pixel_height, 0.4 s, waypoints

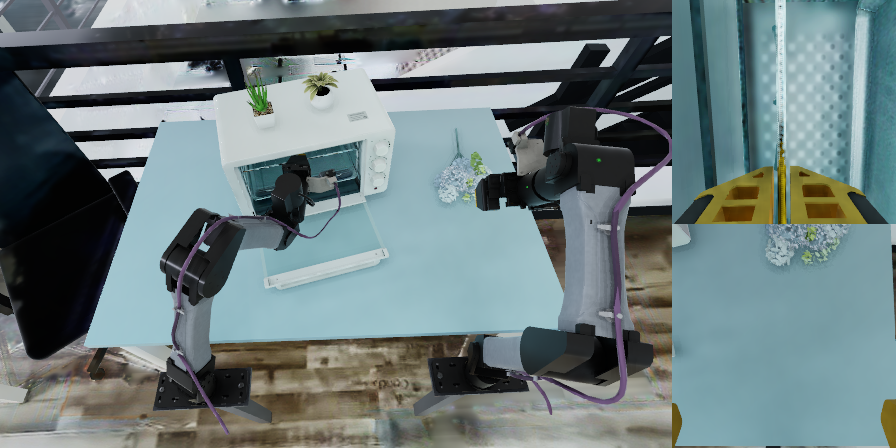R 330 579 428, -2 88 47, 100 0 4, 93. L -108 703 658, 6 1 100, -1 100 -1, 4. Camera 893, -2 84 54, 100 2 0

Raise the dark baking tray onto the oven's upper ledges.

R510197314 L303158189499503500496
